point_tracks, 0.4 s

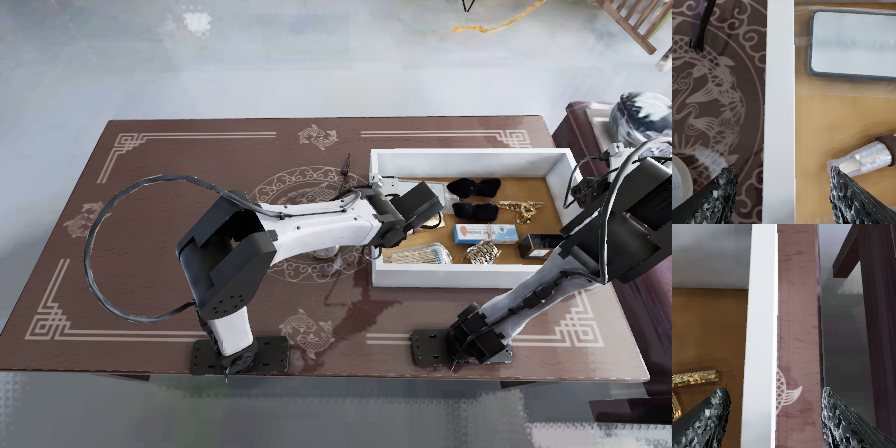R 580 -74 772, 5 -15 99, 100 0 -5, 54. L 94 -10 757, 2 -12 99, 100 1 -2, 54. Camera 746, -3 -50 -87
0: (629.7, 195.0, 0.653)
1: (570.6, 191.9, 0.774)
2: (603.7, 191.8, 0.770)
10: (383.7, 226.6, 0.638)
11: (393.6, 219.9, 0.756)
12: (361.0, 219.4, 0.758)

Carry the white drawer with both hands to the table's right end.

0: (661.1, 178.4, 0.584)
1: (589.7, 175.7, 0.703)
2: (625.7, 175.9, 0.702)
10: (390.1, 213.5, 0.567)
11: (400.1, 204.4, 0.684)
12: (363.9, 204.5, 0.686)
